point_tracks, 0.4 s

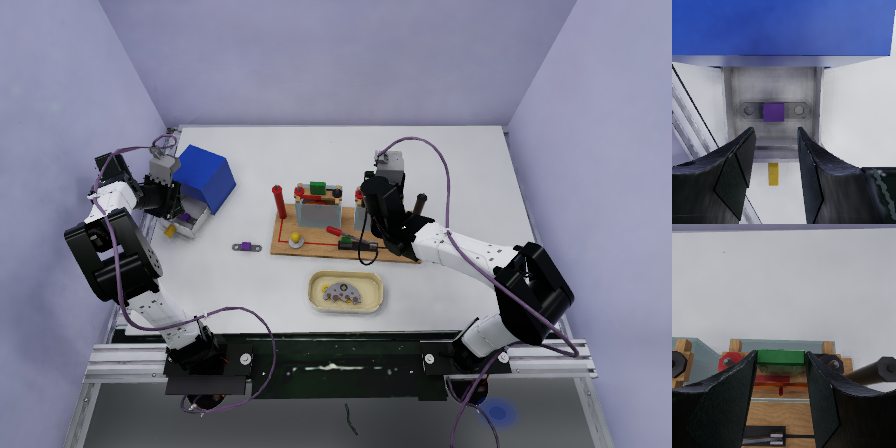R 112 -92 928, 7 -67 74, 100 5 -5, 40. L -439 -47 1013, 27 -12 95, 92 34 -22, 36. Camera 942, 0 -50 -86
0: (382.1, 218.8, 0.840)
1: (368.9, 186.8, 0.930)
2: (392.8, 187.9, 0.927)
10: (141.9, 210.9, 0.899)
11: (184.1, 210.3, 1.007)
12: (167.5, 203.7, 1.019)

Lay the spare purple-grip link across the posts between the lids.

0: (381.9, 219.2, 0.840)
1: (371.4, 187.7, 0.931)
2: (389.7, 188.4, 0.929)
10: (146.5, 212.1, 0.921)
11: (187.2, 211.1, 1.030)
12: (170.8, 204.2, 1.041)
